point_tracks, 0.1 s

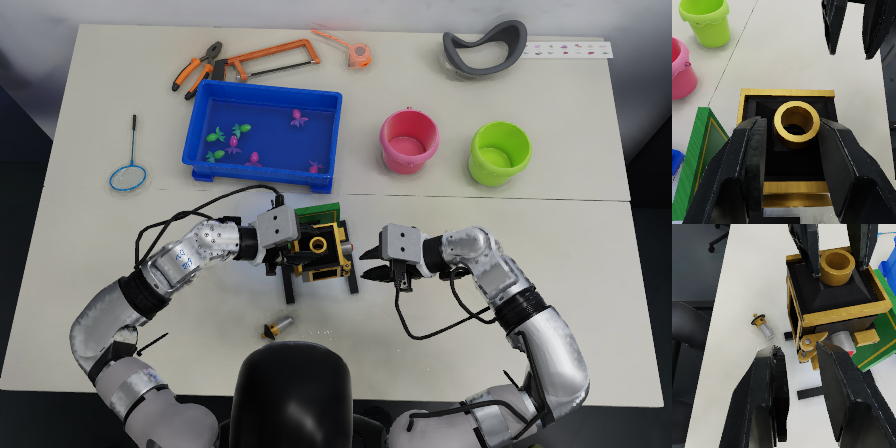R 47 64 855, -84 20 51, -1 -94 34, 24. L -34 32 870, 85 3 52, 17 93 -34, 30. Camera 1079, 1 -35 -94
0: (441.6, 253.0, 0.794)
1: (367.7, 280.9, 0.848)
2: (366.9, 252.4, 0.863)
10: (240.1, 243.7, 0.807)
11: (316.5, 260.3, 0.861)
12: (311.4, 229.8, 0.878)

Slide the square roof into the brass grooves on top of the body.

0: (441.6, 252.9, 0.794)
1: (367.8, 281.1, 0.848)
2: (366.9, 252.1, 0.863)
10: (240.4, 240.1, 0.808)
11: (316.4, 256.7, 0.863)
12: (311.4, 226.5, 0.880)
